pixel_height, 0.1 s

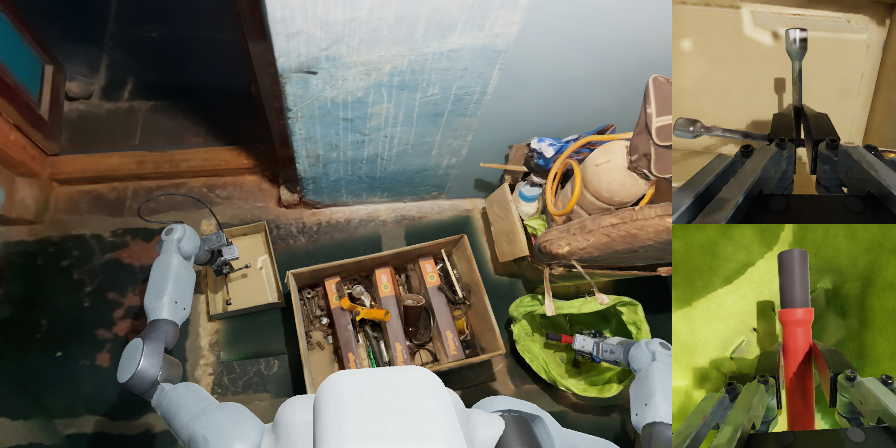R 695 1429 166, -16 95 27, 18 -24 95, 25. L -351 1423 387, 25 97 0, 33 -8 -94, 7. Camera 1537, -1 93 36, 100 1 0

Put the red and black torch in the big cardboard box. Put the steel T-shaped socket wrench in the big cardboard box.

R577344167505517504475 L235270178495501489493
